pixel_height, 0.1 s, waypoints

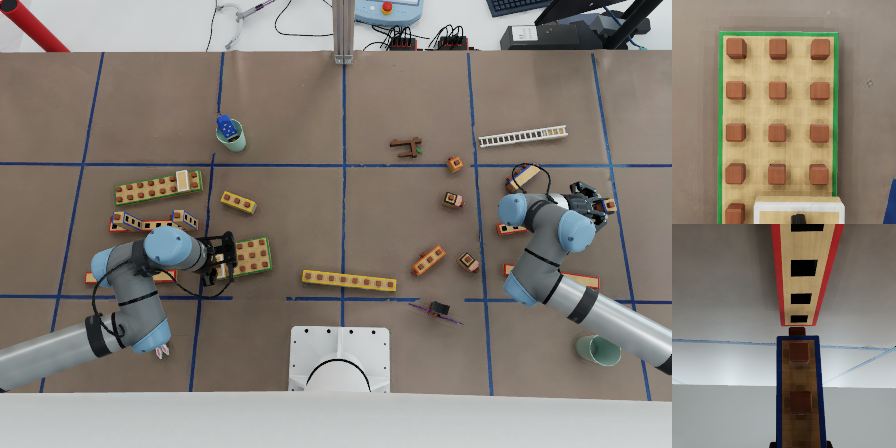R 673 982 284, 93 35 14, -15 0 99, 32. L -349 1052 144, 0 100 -1, 19 -1 -98, 0. Camera 1103, -2 97 24, 100 2 0

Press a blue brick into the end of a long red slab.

R604207118501500500468 L216266042500500501500
